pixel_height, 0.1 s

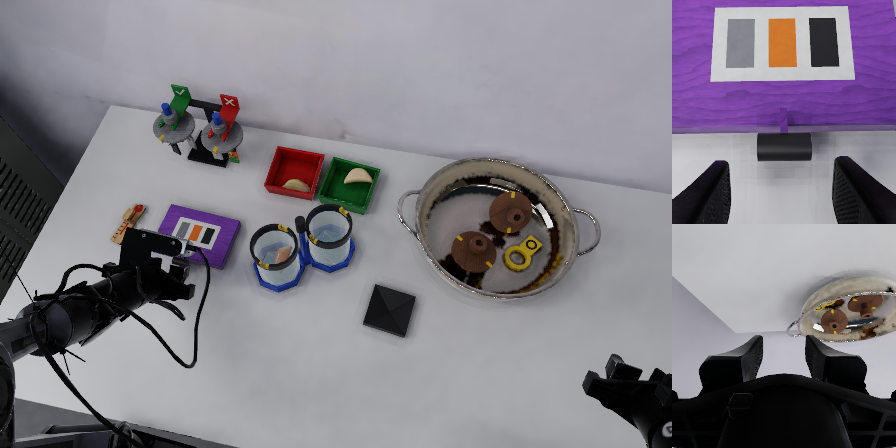R 353 586 120, 25 73 64, -94 1 35, 42. L -276 751 324, 16 78 61, 96 0 -26, 44. Camera 796, 0 88 48, 100 0 0

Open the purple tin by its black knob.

R637373211500500500501 L175265037501501500501
